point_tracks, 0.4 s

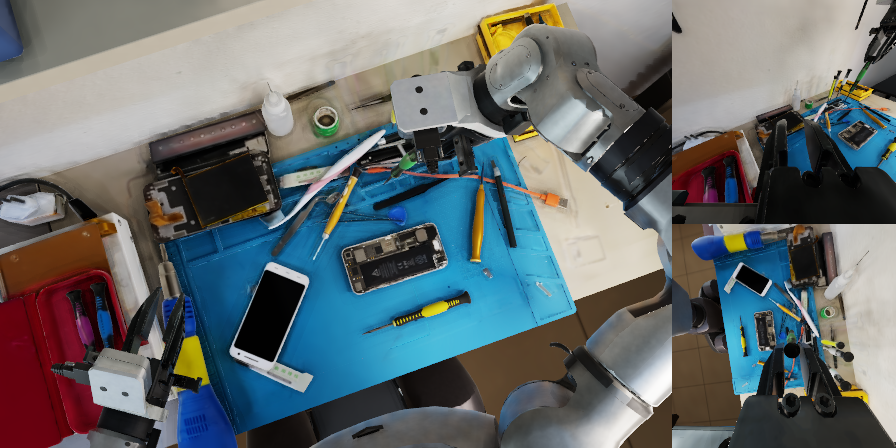R 86 -75 692, -45 29 84, -18 -95 24, 15. L -167 76 689, 24 -90 36, 97 25 -2, 18. Camera 867, 0 -17 -99
0: (501.7, 93.2, 0.591)
1: (426.4, 164.5, 0.687)
2: (419.0, 131.7, 0.696)
10: (124.7, 422.8, 0.646)
11: (185.9, 305.6, 0.689)
12: (148.5, 295.8, 0.690)

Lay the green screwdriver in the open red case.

0: (487.0, 106.6, 0.591)
1: (403.4, 172.5, 0.682)
2: (397.8, 153.7, 0.686)
10: (150.4, 417.2, 0.662)
11: (228.2, 309.8, 0.693)
12: (171.1, 288.3, 0.692)
